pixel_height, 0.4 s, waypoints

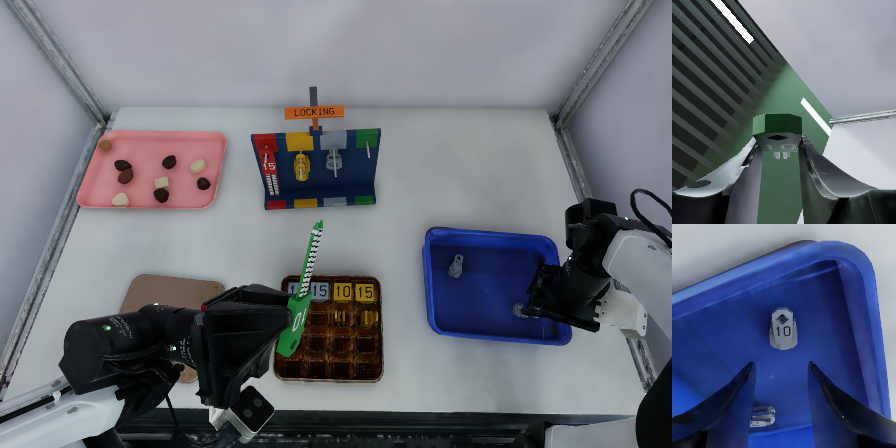R 352 679 222, 17 98 -8, -44 0 -90, 33. L -43 358 103, 91 -35 -22, 41 68 61, 26. Camera 737, 0 87 49, 100 0 0

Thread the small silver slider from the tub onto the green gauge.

R536305058499500498499 L290320379500501500474
